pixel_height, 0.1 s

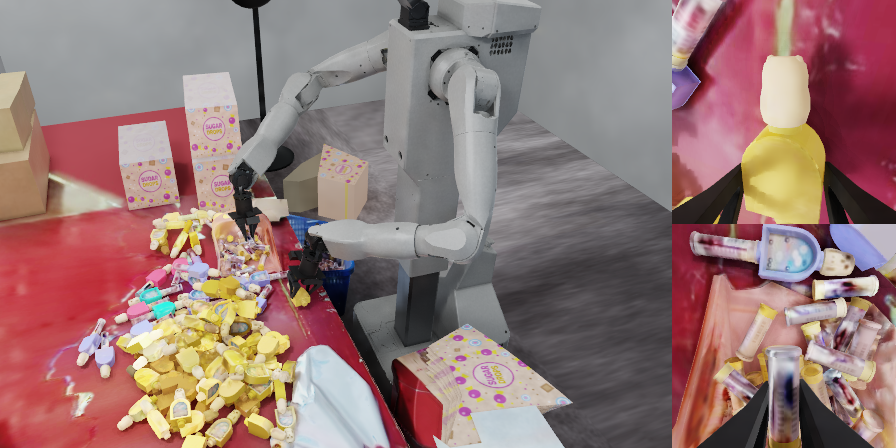R -296 1184 1653, 9 97 -24, -91 -1 -41, 20. L -114 1252 1438, -28 95 -9, 85 29 43, 52. Base. Camera 1298, 0 56 83, 100 0 0

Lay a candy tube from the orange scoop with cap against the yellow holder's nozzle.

R249237114500500500495 L303294034500498501496 B500500500
